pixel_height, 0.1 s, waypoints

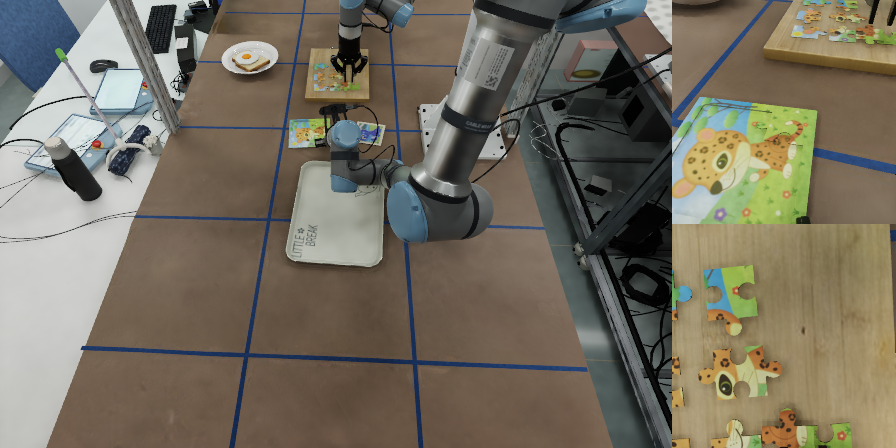R 36 931 1346, 0 100 1, 100 0 -6, 23. L -29 965 1041, -16 72 68, 98 1 22, 0. Camera 984, -1 81 59, 100 1 0

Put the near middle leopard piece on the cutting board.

R347076052499499500501 L331142017499500500500
